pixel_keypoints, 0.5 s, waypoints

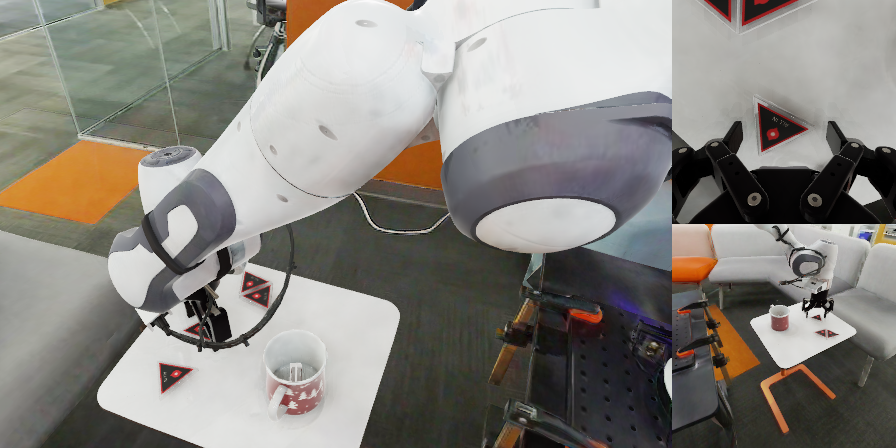R -225 184 760, -6 79 61, 65 49 -58, 87. Camera 632, 5 -79 -61

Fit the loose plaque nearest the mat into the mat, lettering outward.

R361585497356629500387690496
